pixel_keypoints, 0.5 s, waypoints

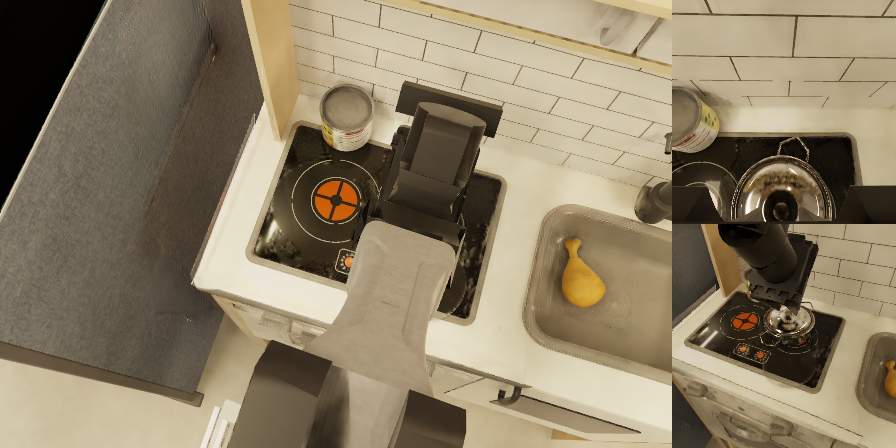R 93 -23 729, 20 -34 92, 95 28 -10, 32. Camera 819, -1 -30 -95

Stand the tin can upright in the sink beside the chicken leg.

R567515468556441469599457470
